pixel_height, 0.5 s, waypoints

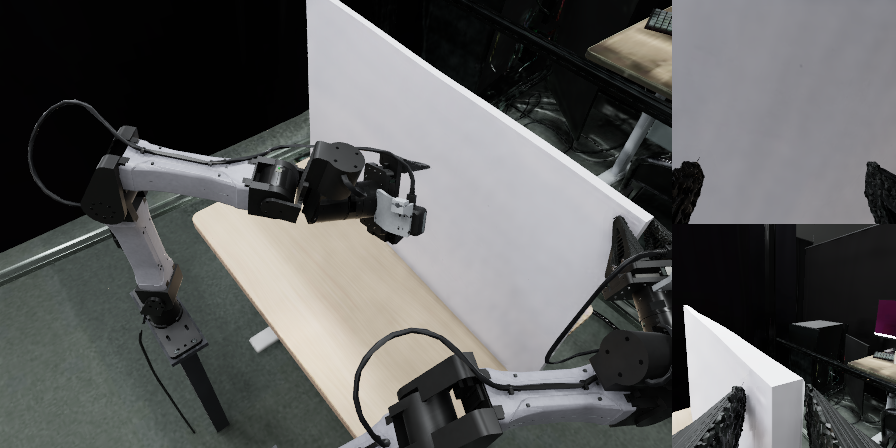R 382 478 416, -5 -23 97, 100 -2 4, 36. L 136 583 575, 89 27 37, -7 88 -47, 94. Camera 953, 0 75 66, 100 0 0

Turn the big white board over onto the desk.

R622232470498504499493 L419140462542507521501
